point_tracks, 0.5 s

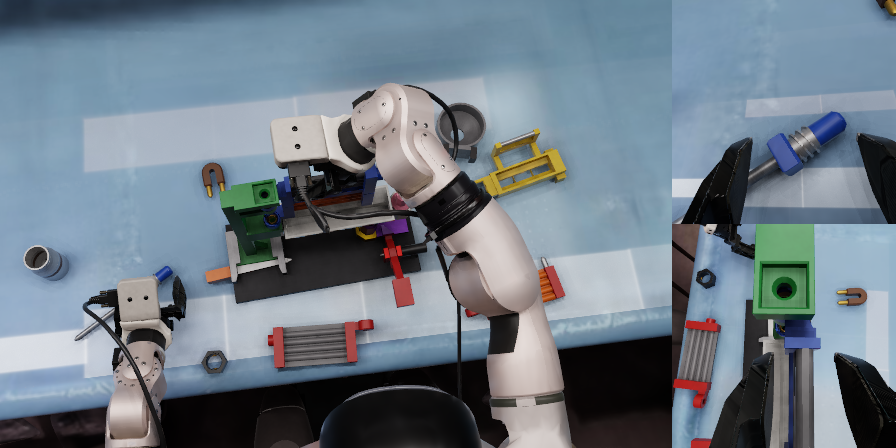R -43 -50 760, -61 32 73, -17 -95 27, 34. L -262 89 940, -14 -58 81, 99 -11 10, 63. Camera 952, 0 -28 -96
0: (365.0, 137.6, 0.672)
1: (302.7, 202.6, 0.753)
2: (295.2, 159.2, 0.767)
10: (145.0, 347.0, 0.843)
11: (182.2, 282.8, 0.944)
12: (123.2, 289.4, 0.936)

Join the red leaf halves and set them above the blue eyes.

0: (365.1, 137.5, 0.672)
1: (302.8, 202.4, 0.752)
2: (295.3, 159.0, 0.767)
10: (142.5, 357.5, 0.818)
11: (181.7, 289.9, 0.918)
12: (120.1, 296.8, 0.910)
